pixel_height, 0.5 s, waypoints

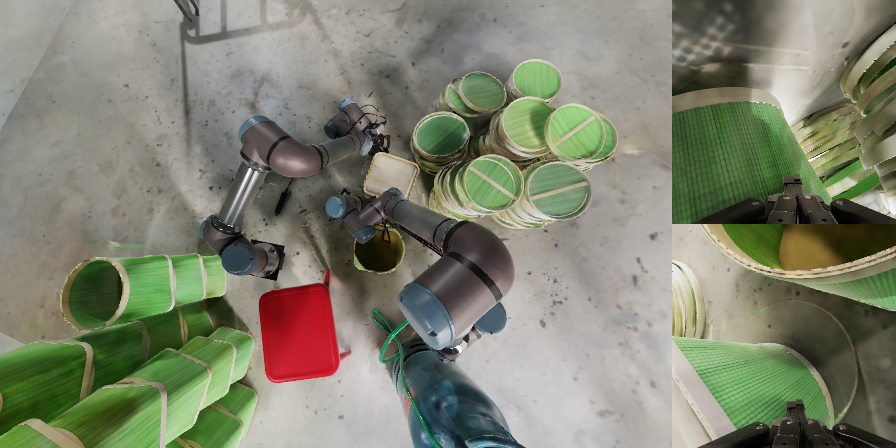R 62 993 263, 45 85 27, -84 50 -21, 0. L 154 993 486, 64 37 -67, 77 -37 52, 0. Camera 1137, -10 98 16, 100 10 0

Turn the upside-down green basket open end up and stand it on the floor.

R351193187508493518500 L366147182509492526500
